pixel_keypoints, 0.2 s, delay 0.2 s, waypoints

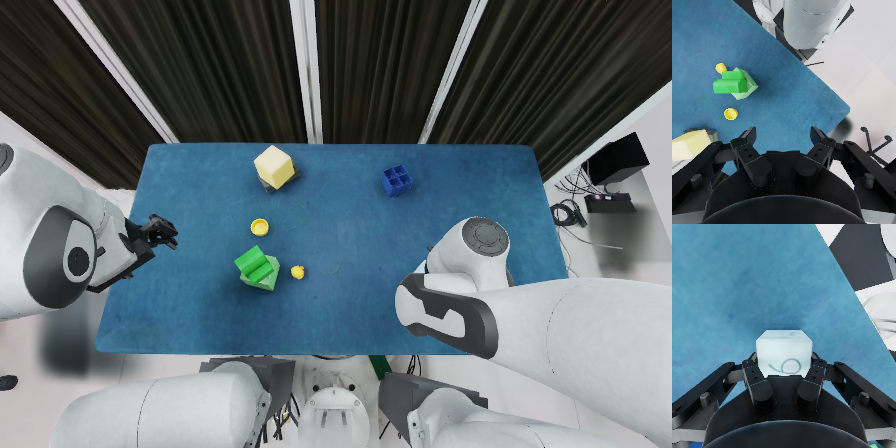R 224 139 800, 0 37 93, -63 72 -29, 65. L -352 66 624, 0 37 93, -79 57 -23, 85. Camera 851, 0 -37 -93

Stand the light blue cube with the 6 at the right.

R606568504597575496587596511 L276521500292575501339528499
